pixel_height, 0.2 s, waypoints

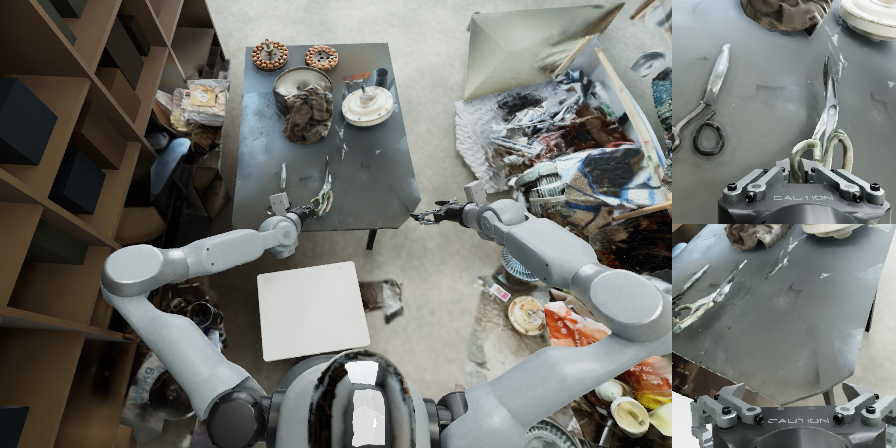R 264 1075 492, -46 77 45, 84 21 49, 100. L -78 1160 539, 24 75 62, 93 -36 7, 12. Camera 1211, 0 92 38, 100 0 0

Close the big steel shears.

R425210137501502500501 L307206046499497498488
